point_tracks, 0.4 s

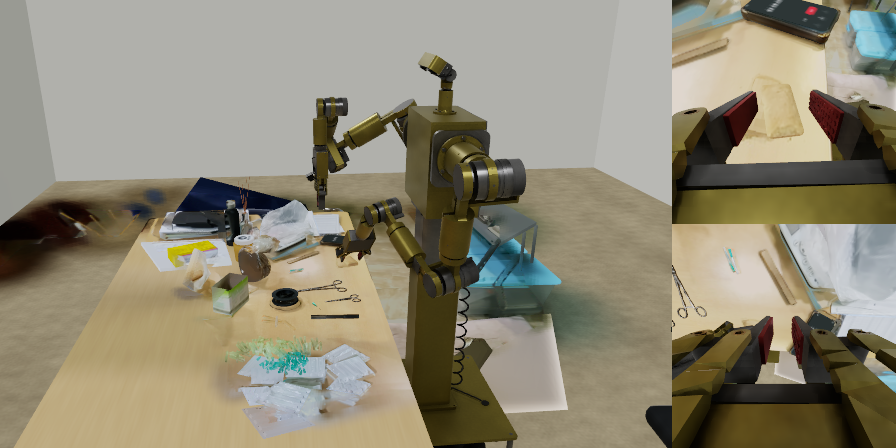R -54 -72 2132, 0 94 34, -19 -34 92, 21. L 52 120 2120, -16 42 89, 97 -9 21, 56. Camera 862, 0 -94 -34
0: (320.6, 171.7, 2.091)
1: (321.9, 205.7, 2.113)
2: (320.1, 202.2, 2.151)
10: (357.0, 244.2, 2.013)
11: (360.9, 256.3, 2.128)
12: (340.3, 258.4, 2.112)

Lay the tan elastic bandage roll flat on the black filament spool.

0: (320.6, 171.7, 2.091)
1: (322.0, 205.9, 2.112)
2: (320.0, 202.1, 2.152)
10: (357.1, 244.3, 2.013)
11: (357.0, 256.8, 2.125)
12: (344.3, 258.1, 2.115)
